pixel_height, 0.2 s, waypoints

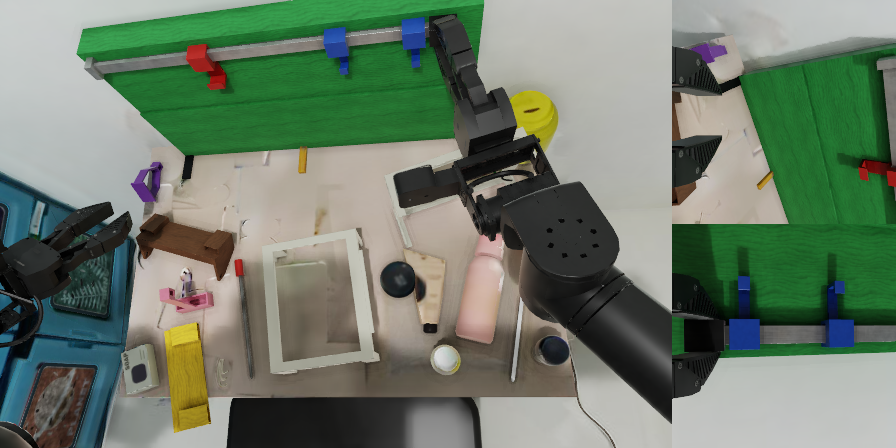R 37 519 433, -23 1 97, 0 -100 2, 32. L -520 649 268, 38 56 74, 89 0 -46, 40. Camera 829, -20 93 32, 98 21 0

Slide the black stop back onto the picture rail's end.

R446038311500500499517 L116217179500501500501
